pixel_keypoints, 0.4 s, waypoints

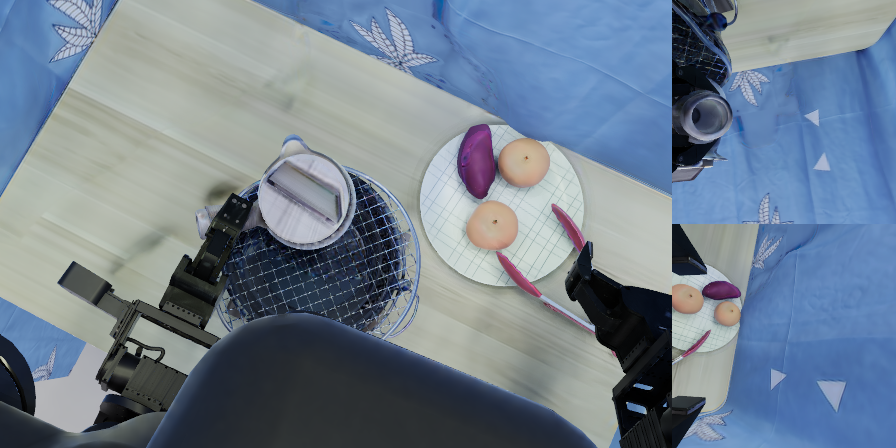R 313 32 658, 19 -66 73, 97 26 -2, 107. L -116 -14 736, 40 -85 34, 23 -26 -94, 32. Camera 965, 0 -17 -99

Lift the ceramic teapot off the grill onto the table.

L330585458367430476368445450
